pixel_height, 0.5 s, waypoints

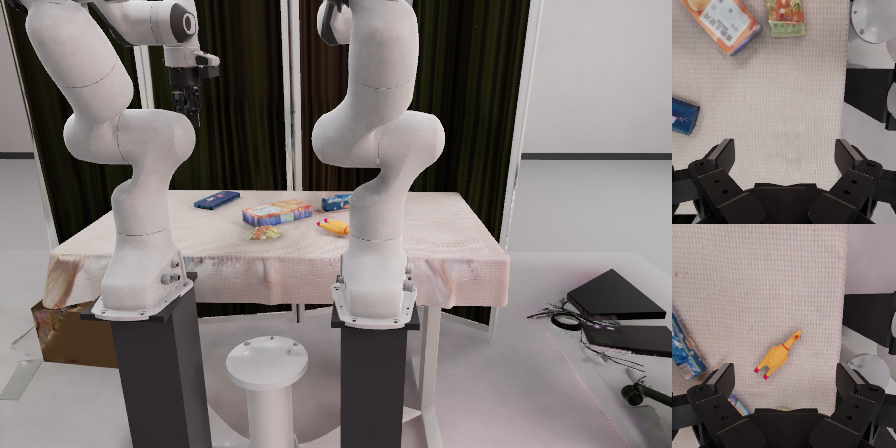R 93 198 1288, 1 100 2, -2 2 -100, 85. L -391 203 1314, -1 100 1, -6 0 -100, 85. Camera 510, 0 34 94, 100 0 0

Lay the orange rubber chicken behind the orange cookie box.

R360146261500521501500
